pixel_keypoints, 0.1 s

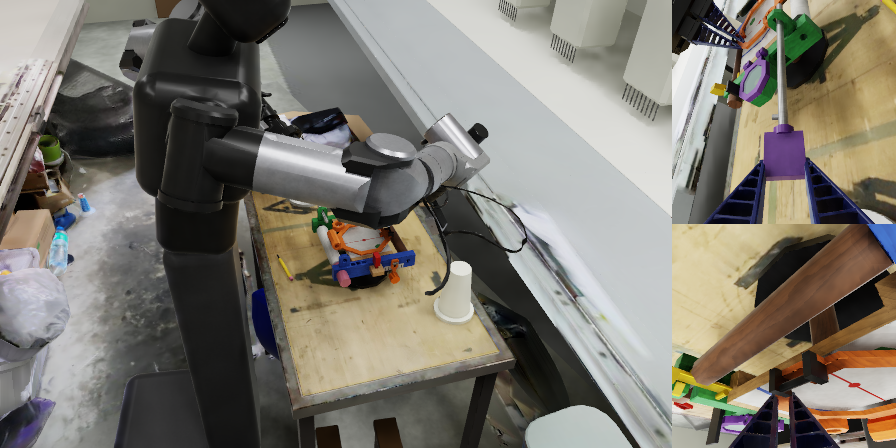R 88 -1 1286, -44 53 73, -49 54 -69, 9. L -84 -131 1442, 58 73 -36, -69 67 26, 28. Camera 905, 0 -79 -62

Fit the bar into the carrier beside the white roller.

R568454500542495497538503503 L440374497464428495470420500
